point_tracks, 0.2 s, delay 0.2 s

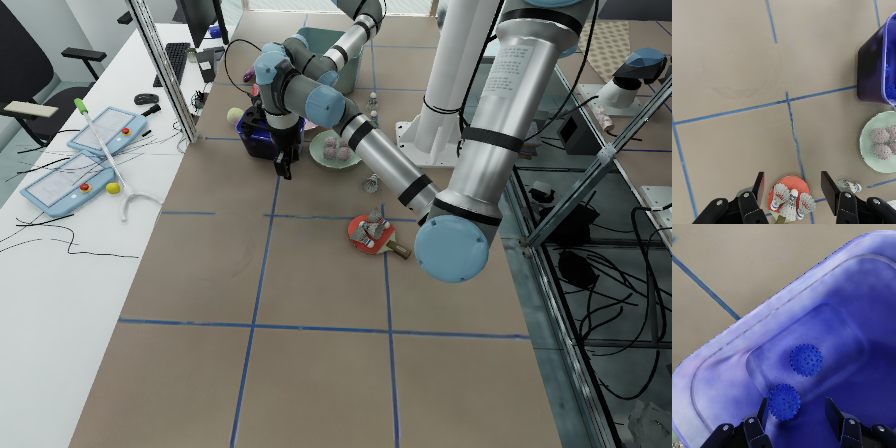R -205 -372 1350, -1 58 82, -66 -62 43, 70. L -124 -157 954, 1 52 86, 24 -83 50, 69. Camera 988, 1 -58 -82
0: (280.5, 103.8, 1.252)
1: (291.0, 135.8, 1.331)
2: (277.5, 124.4, 1.369)
10: (285.8, 136.2, 0.851)
11: (296.3, 156.2, 0.976)
12: (286.5, 180.1, 0.932)

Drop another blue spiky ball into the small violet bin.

0: (278.7, 76.4, 1.192)
1: (289.8, 111.7, 1.270)
2: (275.6, 100.4, 1.309)
10: (285.8, 136.2, 0.851)
11: (296.3, 156.0, 0.977)
12: (286.4, 180.2, 0.931)
